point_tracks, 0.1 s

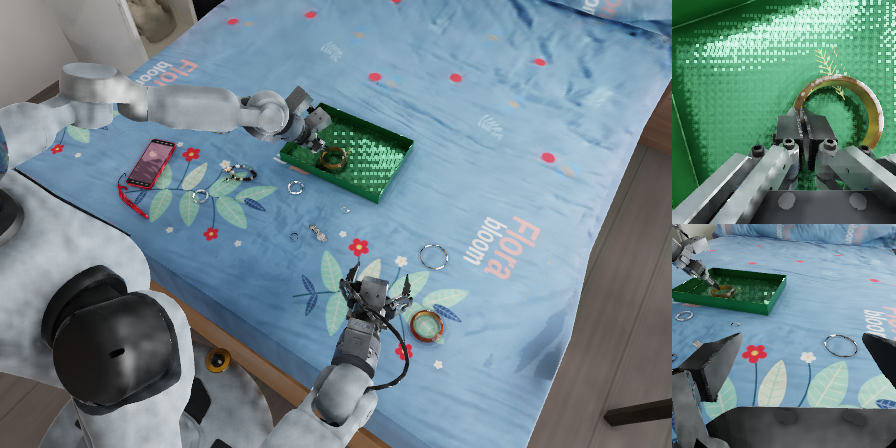R 96 91 970, 28 -61 74, 96 23 -17, 98. L -25 -207 1313, 45 14 88, 62 66 -43, 6. Camera 1011, 0 -55 -84
0: (369.3, 312.9, 0.881)
1: (355.1, 261.5, 0.980)
2: (411.5, 276.1, 0.959)
10: (304.8, 135.7, 1.207)
11: (329.9, 151.8, 1.308)
12: (324.2, 146.3, 1.318)

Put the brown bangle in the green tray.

10: (305.3, 137.8, 1.211)
11: (332.1, 155.8, 1.307)
12: (322.9, 146.9, 1.325)
